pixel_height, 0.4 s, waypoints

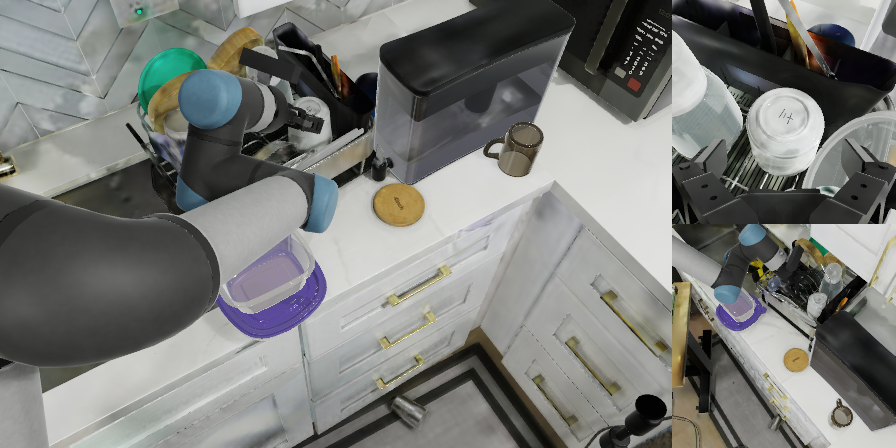R -76 728 725, 32 72 62, 89 0 -46, 85. Camera 1144, 0 83 56, 100 0 0

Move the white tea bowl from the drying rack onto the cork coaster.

R309117364500505500501
